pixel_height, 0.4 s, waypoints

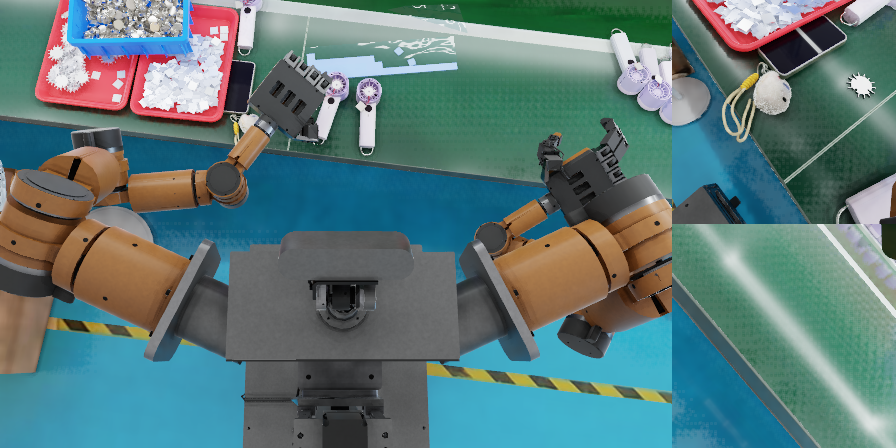R 578 1219 500, 1 61 79, -100 3 -1, 91, tips -95 -65 156, -133 -160 151, -109 -180 149, -37 -91 43, -19 -109 35. L -57 1236 600, -4 97 24, 2 -24 97, 39, tips -93 75 148, -107 126 144, -71 131 147, -37 90 43, -18 109 35. Camera 1358, 1 97 23, 100 -1 0

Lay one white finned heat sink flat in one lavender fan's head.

R576139140500500500499t500500500i500500500m500501500r500500500l500500500 L353074129501501501499t500500500i500500500m500500500r500500499l500500499
